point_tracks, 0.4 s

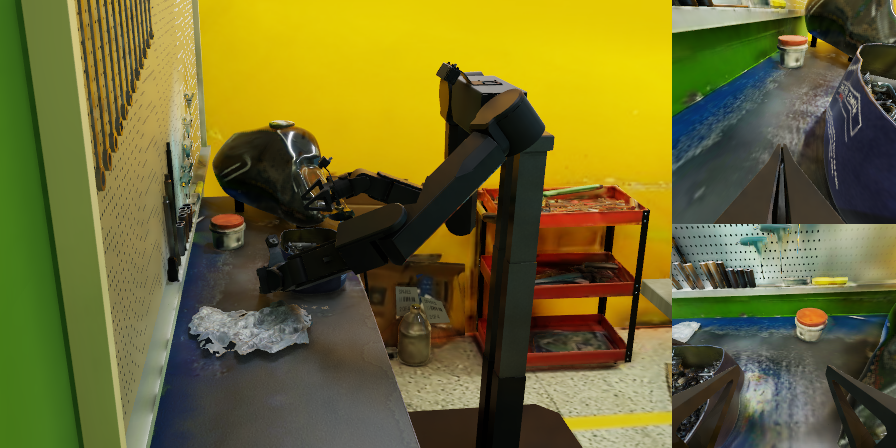R -85 -64 2113, -93 37 0, -12 -31 94, 99. L -181 138 1896, -44 7 89, 88 -17 45, 2. Camera 824, 0 -94 -34
0: (345.3, 186.6, 2.113)
1: (308.2, 207.8, 2.057)
2: (305.0, 196.3, 2.169)
10: (283.9, 277.2, 1.789)
11: (270.2, 276.4, 1.901)
12: (262.2, 278.2, 1.891)

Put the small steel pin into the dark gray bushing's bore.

10: (280.6, 276.5, 1.788)
11: (266.7, 275.9, 1.900)
12: (259.5, 277.4, 1.891)
